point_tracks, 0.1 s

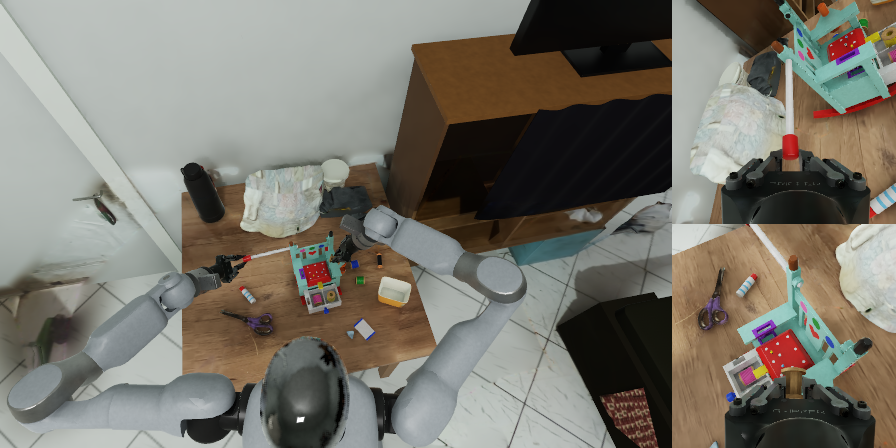R -7 119 1311, -46 40 80, 27 -79 55, 18. L -310 119 1303, 44 -23 87, 20 97 15, 19. Camera 1403, 2 -52 -86
0: (351.0, 246.5, 1.215)
1: (332.3, 263.5, 1.300)
2: (335.4, 254.1, 1.321)
10: (220.1, 270.8, 1.200)
11: (246.3, 264.5, 1.307)
12: (243.6, 253.4, 1.300)

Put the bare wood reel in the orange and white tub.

0: (359.2, 252.4, 1.219)
1: (341.8, 265.1, 1.314)
2: (344.2, 260.5, 1.324)
10: (220.2, 270.8, 1.199)
11: (245.7, 261.8, 1.305)
12: (244.3, 256.2, 1.302)
